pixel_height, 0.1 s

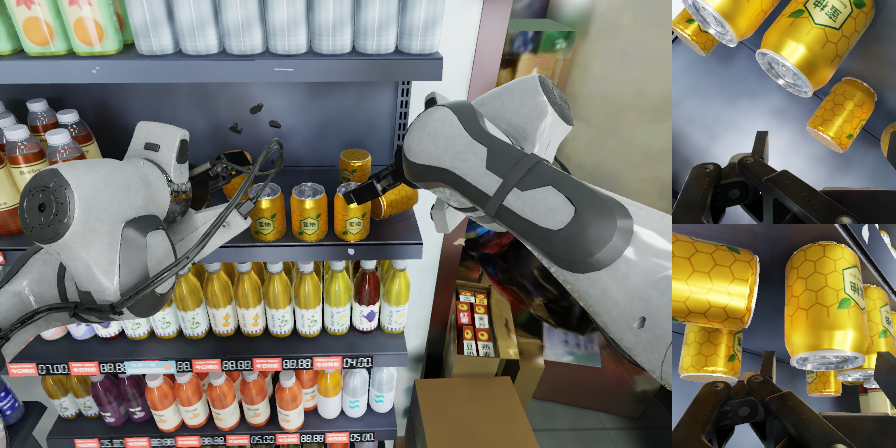R 45 376 648, -60 63 49, -63 0 -78, 75. L -183 356 636, 25 41 87, -81 59 -4, 89. Camera 474, 0 57 82, 100 0 0

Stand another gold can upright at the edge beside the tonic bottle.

R373192104498499499501 L208187098491494517500
